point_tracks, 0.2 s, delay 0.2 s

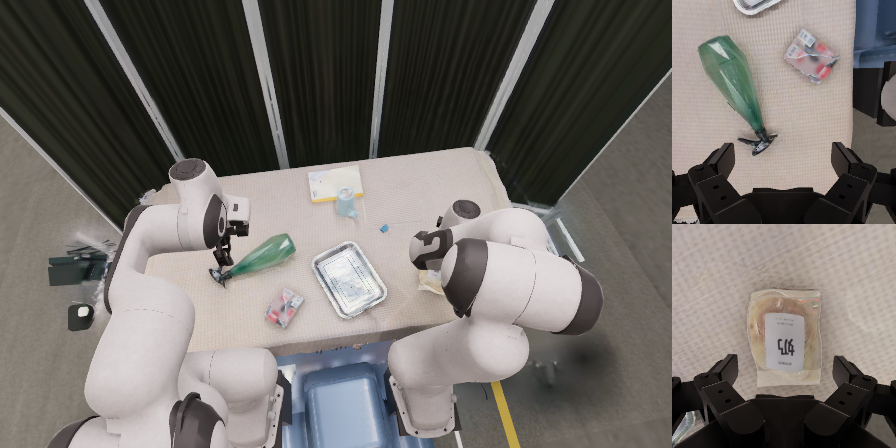R 335 131 1194, 3 52 86, 95 25 -18, 85. L -284 64 990, 1 52 85, 7 85 -52, 85. Camera 1194, -3 -52 -85
0: (447.4, 247.1, 1.091)
1: (422.9, 259.8, 1.203)
2: (455.2, 268.4, 1.184)
10: (218.2, 224.5, 0.888)
11: (229.3, 265.4, 0.963)
12: (232.3, 231.0, 1.018)

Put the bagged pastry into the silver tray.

0: (445.7, 249.9, 1.109)
1: (421.6, 263.3, 1.219)
2: (453.7, 269.8, 1.204)
